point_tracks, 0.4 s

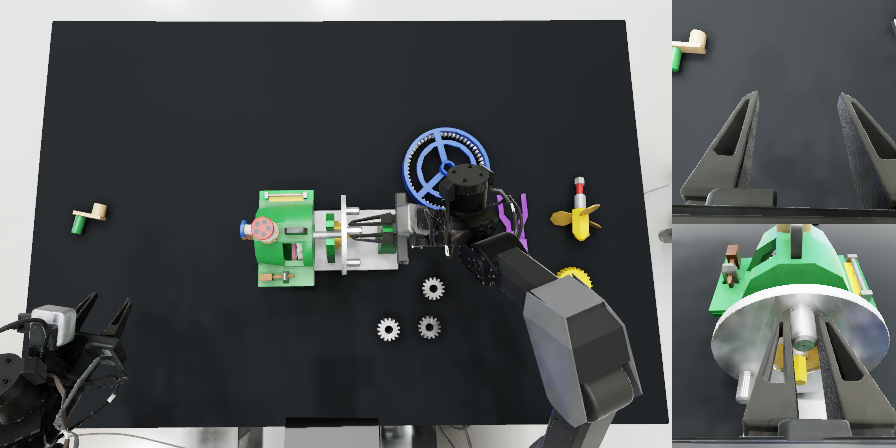R 32 10 707, -99 4 16, -1 -99 16, 14. L -336 118 654, 12 -69 72, 99 15 -3, 46. Camera 853, 0 -14 -99
0: (432.6, 228.0, 0.687)
1: (356.2, 241.2, 0.704)
2: (355.9, 219.9, 0.709)
10: (63.4, 379.7, 0.568)
11: (131.0, 307.2, 0.653)
12: (87.8, 300.3, 0.655)

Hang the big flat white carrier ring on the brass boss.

0: (425.5, 228.1, 0.686)
1: (349.1, 236.8, 0.704)
2: (348.9, 224.4, 0.707)
10: (63.3, 379.7, 0.568)
11: (131.1, 307.2, 0.653)
12: (87.5, 300.3, 0.655)
